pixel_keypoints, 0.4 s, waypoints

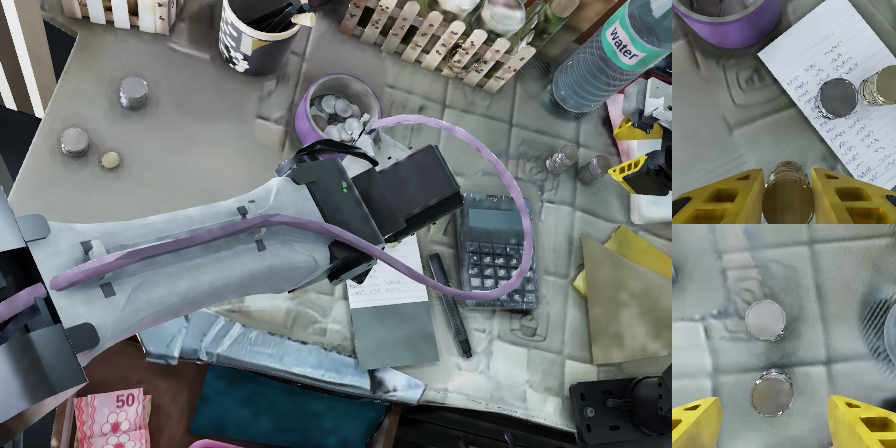R 363 -90 850, -67 12 74, 27 -88 38, 53. L -6 -4 693, -3 -8 100, 85 52 7, 24. Camera 722, 27 -31 -91

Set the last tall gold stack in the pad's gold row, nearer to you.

R873364500780434499787357501 L585591526573570521558555523
